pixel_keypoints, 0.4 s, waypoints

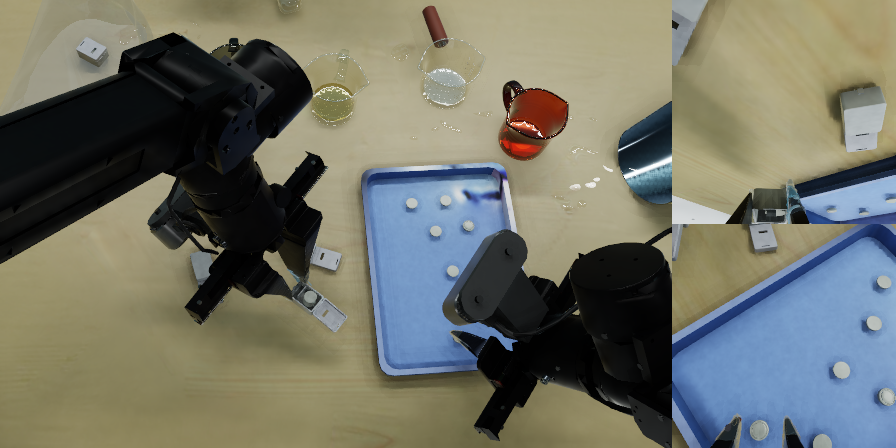R 118 91 698, -59 -8 80, 57 -75 35, 20. L -38 54 697, 31 60 74, 57 -74 36, 17. Camera 711, 4 -40 -92

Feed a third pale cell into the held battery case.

R747698500620687499645627501 L403465500467573497449609503
